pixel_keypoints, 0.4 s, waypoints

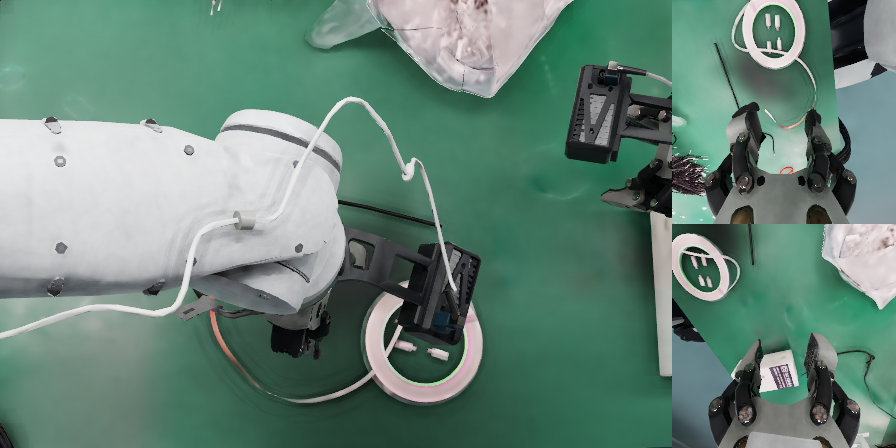R 246 -52 801, -42 11 90, 24 -94 23, 60. L -13 66 751, 13 30 95, -27 93 -26, 58. Camera 866, 15 -21 -97

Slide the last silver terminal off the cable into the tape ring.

R876372500772472501788352499 L439543470454675475482528476
